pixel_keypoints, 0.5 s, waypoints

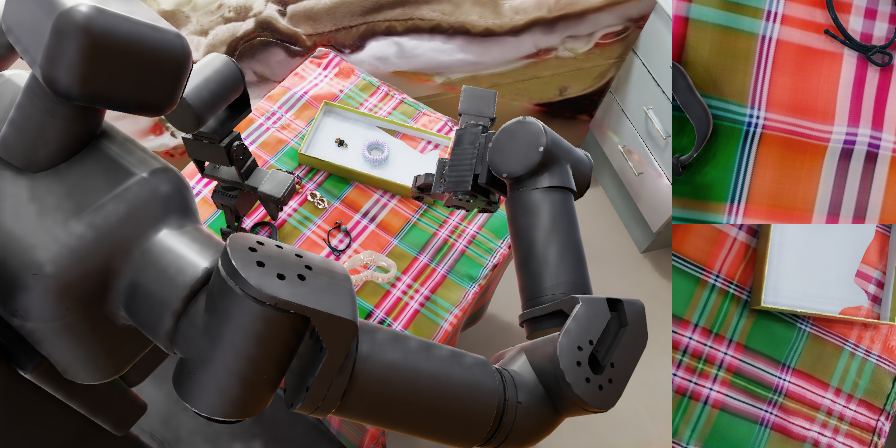R 194 -38 1009, 8 16 98, 97 19 -11, 63. L -135 23 1128, 23 59 77, -47 76 -45, 71. Camera 990, 0 -51 -86

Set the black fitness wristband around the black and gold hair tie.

R622444500591460500636473501 L407461501420541504439501495
